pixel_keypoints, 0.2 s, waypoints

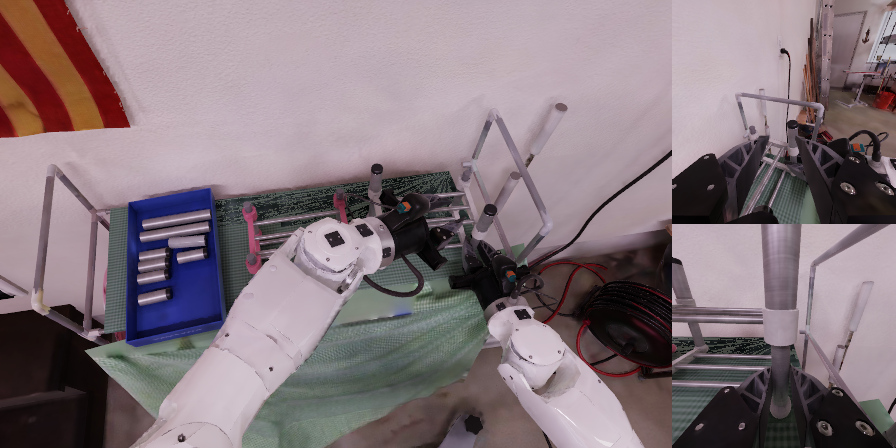R 268 41 871, -15 -70 70, 99 -13 8, 16. L 189 -15 717, 82 -26 51, 50 76 -42, 41. Camera 813, 0 -50 -87

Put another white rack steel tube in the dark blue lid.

R661600499630529499640527498 L576523550642505530621470530
